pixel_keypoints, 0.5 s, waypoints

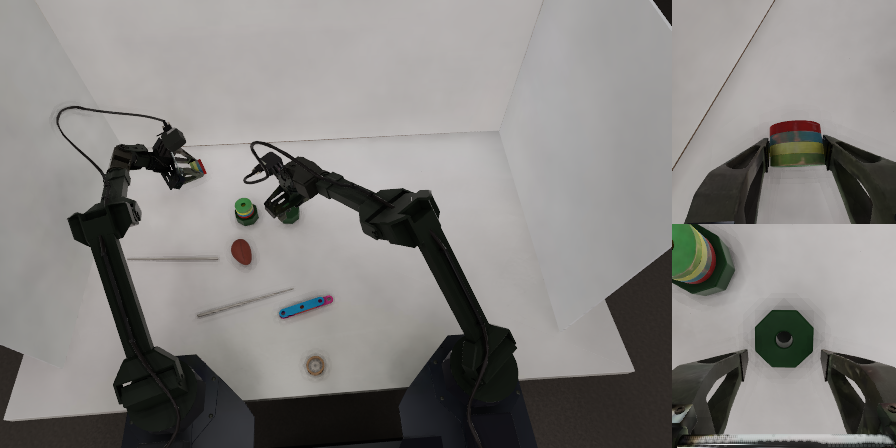R -119 -40 1090, -15 36 92, 71 -60 35, 67. L -393 -157 1160, 60 2 80, 48 80 -37, 44. Camera 960, -1 -52 -86

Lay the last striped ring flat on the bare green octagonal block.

R453497394449548400457513402 L340396458387419446378415458
